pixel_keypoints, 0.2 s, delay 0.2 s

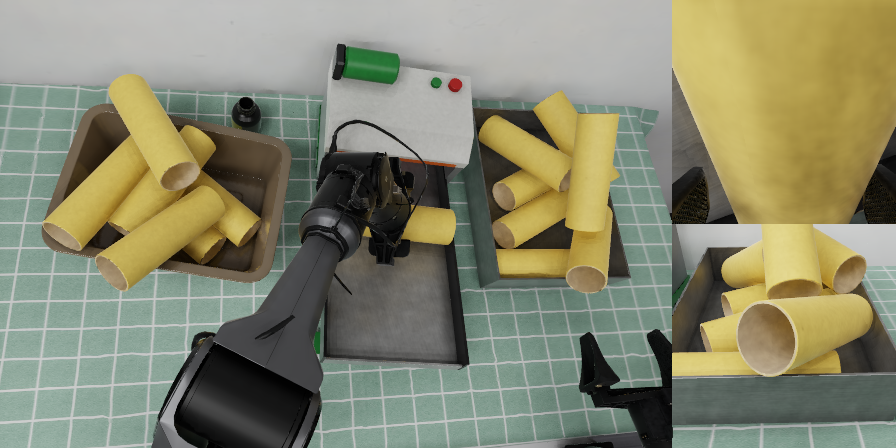R 392 160 647, -8 -82 57, 99 1 16, 100. L 93 -3 702, 33 20 92, 9 -98 18, 65. Camera 733, 17 -32 -93

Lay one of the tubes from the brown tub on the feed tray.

L538465507560451507557538506
